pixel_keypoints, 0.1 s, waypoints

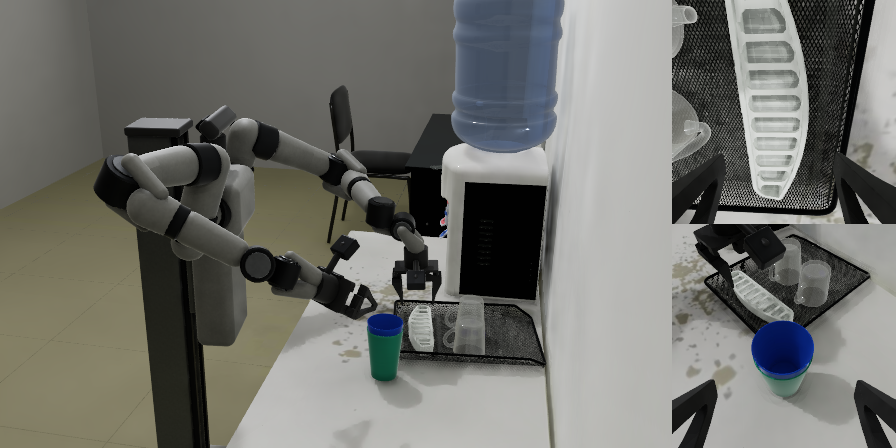R 43 151 1506, 65 27 71, 66 26 -70, 88. L 195 182 1778, 7 94 33, -99 3 12, 69. Base. Camera 873, 0 -94 -34

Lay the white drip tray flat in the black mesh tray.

R482592500503599500539624500 L571527519554597518594594517 B500500500
